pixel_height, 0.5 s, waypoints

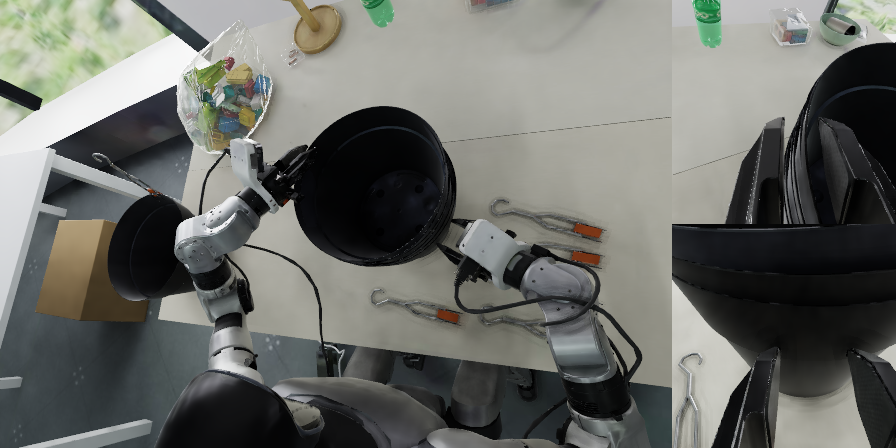R -94 582 137, -77 31 55, 58 1 81, 35. L -286 481 274, 54 37 75, 84 -20 -51, 18. Camera 718, -42 87 27, 90 44 0

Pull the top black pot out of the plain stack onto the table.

R449235134500500500499 L306151236500500500482
